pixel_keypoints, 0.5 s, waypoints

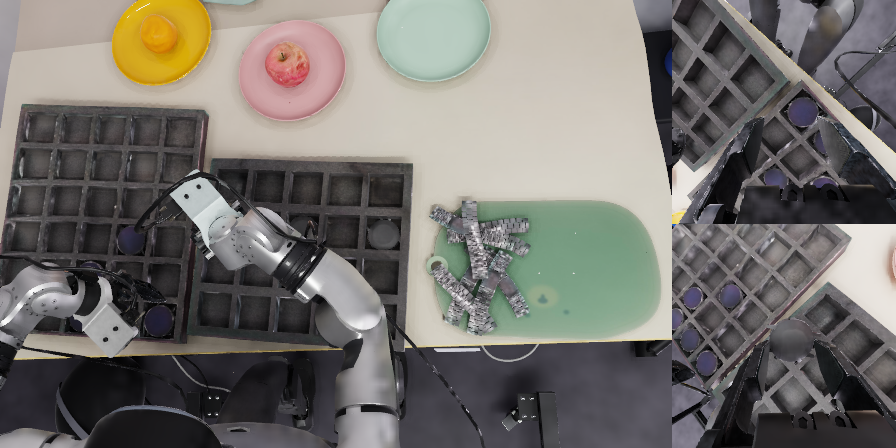R -187 -5 830, -39 -17 90, 74 -64 20, 49. L -285 132 824, 46 32 83, -69 72 11, 58. Camera 867, -16 -22 -96

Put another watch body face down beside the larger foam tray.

R382519527368512539397477524 L258612519292663520328613534
